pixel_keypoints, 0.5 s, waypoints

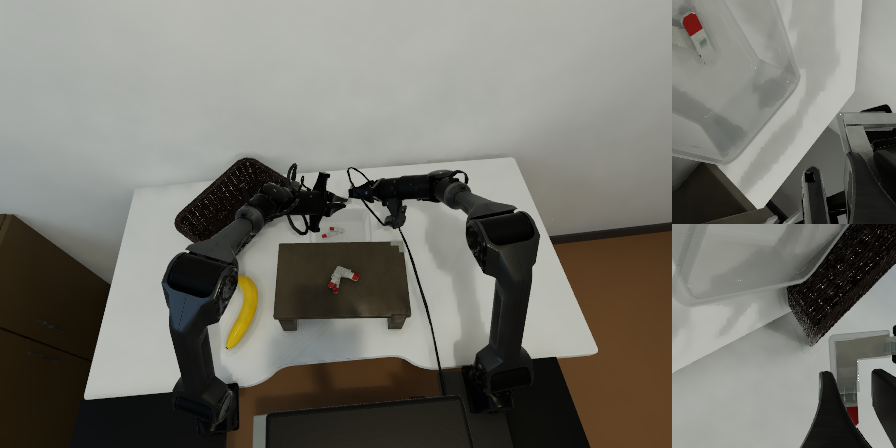R 52 -80 968, -86 3 51, -50 15 -86, 25. L 11 -55 942, 74 -5 68, 19 -94 -28, 9. Camera 924, -2 -52 -85

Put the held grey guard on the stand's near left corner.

R563449500524452505515455499 L467469500506462501503473499
